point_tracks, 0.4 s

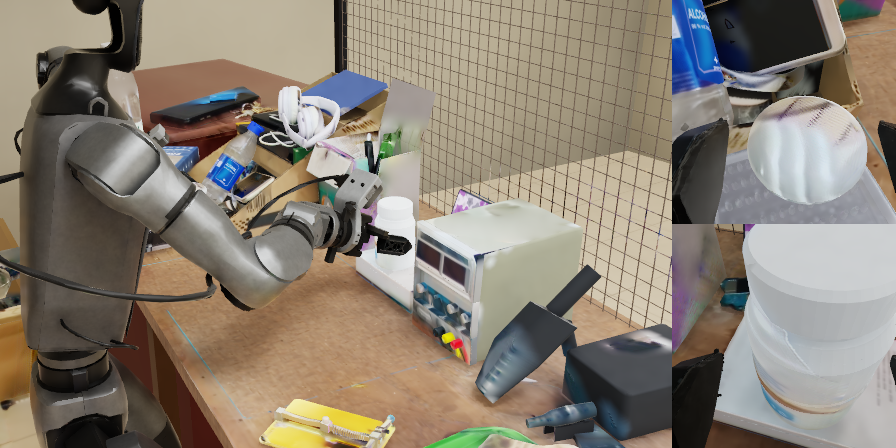R 73 21 1203, 67 12 73, 69 29 -67, 80. L -247 -59 1387, 92 26 30, 19 36 -91, 71. Camera 555, 0 -93 -38
0: (331.1, 229.0, 1.115)
1: (361.6, 228.3, 1.236)
2: (410.2, 248.4, 1.170)
10: (122.5, 170.2, 1.351)
11: (192.9, 198.7, 1.346)
12: (191.4, 181.6, 1.428)

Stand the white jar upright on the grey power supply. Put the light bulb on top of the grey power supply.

0: (339.7, 232.2, 1.126)
1: (377.1, 235.2, 1.236)
2: (410.0, 248.7, 1.190)
10: (123.9, 170.6, 1.353)
11: (194.2, 195.1, 1.359)
12: (193.3, 183.8, 1.414)
